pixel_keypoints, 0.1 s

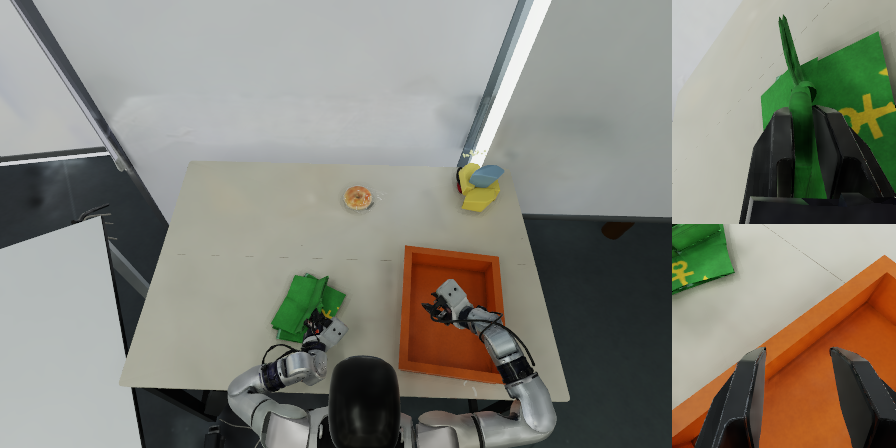R 238 194 1010, -56 -17 81, 73 -56 38, 36. L -49 241 1077, 3 -59 81, 66 62 42, 12. Camera 1122, 0 -55 -84

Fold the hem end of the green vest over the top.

R633640500586625500600604500 L482692504487639500482632504
